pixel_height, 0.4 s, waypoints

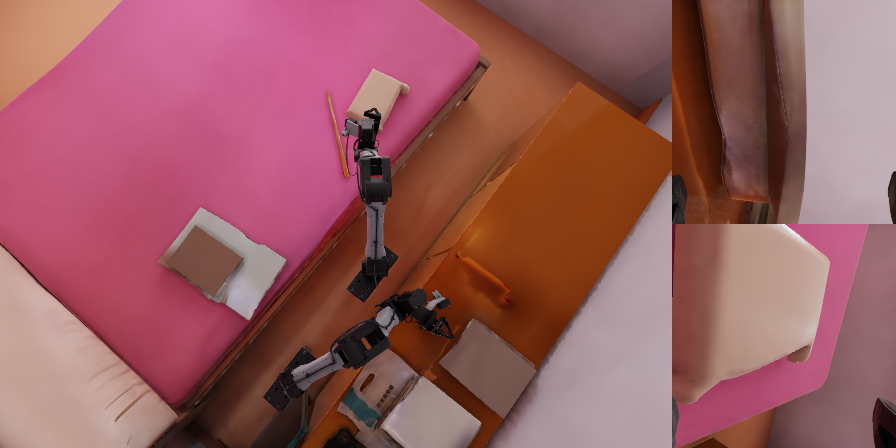R 145 1414 692, 20 52 83, 11 -85 51, 98. L 374 1342 -129, 78 11 -62, 10 -99 -5, 98. Camera 1728, 0 98 19, 100 0 0

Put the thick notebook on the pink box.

R372121314500500500460 L445333384500499500465
